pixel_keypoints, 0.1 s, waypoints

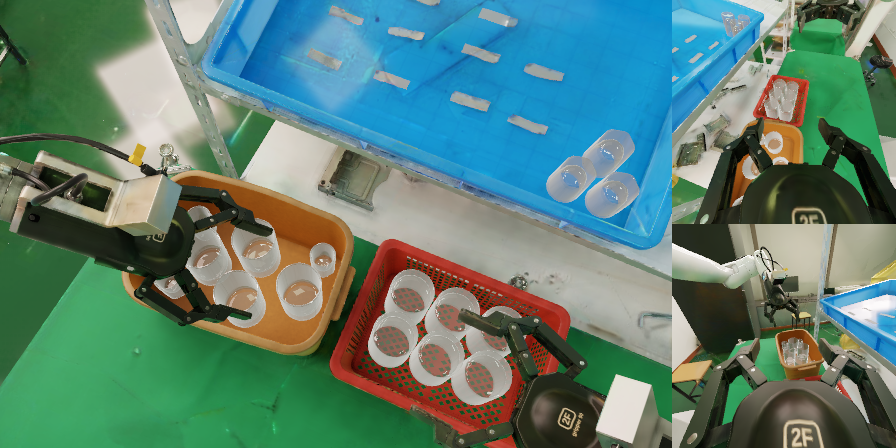R 88 122 521, -86 -41 31, 51 -77 38, 95. L -82 55 619, 84 34 43, -17 91 -39, 91. Camera 886, 0 -38 -92

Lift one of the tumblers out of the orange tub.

L313499539394625571415497563
